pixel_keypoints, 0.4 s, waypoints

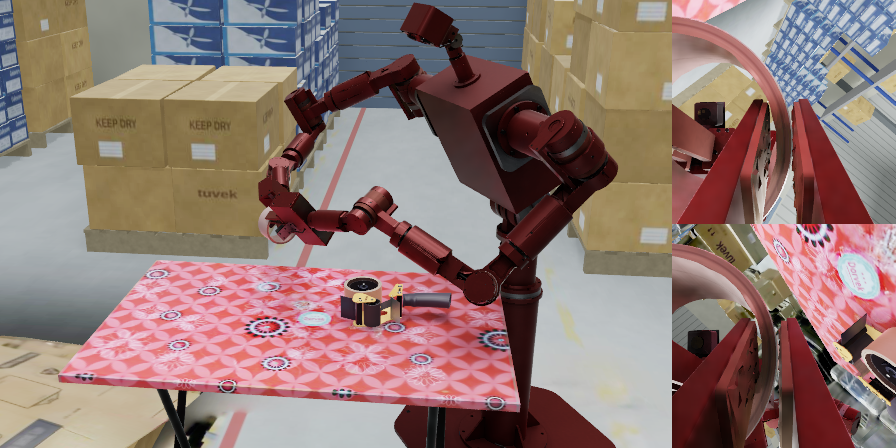R -128 15 1959, 10 62 -78, 56 61 56, 7. L -148 -15 1873, -69 -4 72, -55 -61 -56, 8. Camera 845, 0 -94 -34

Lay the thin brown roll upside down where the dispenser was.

R446465500443501497454518503 L471493500435486501440495499
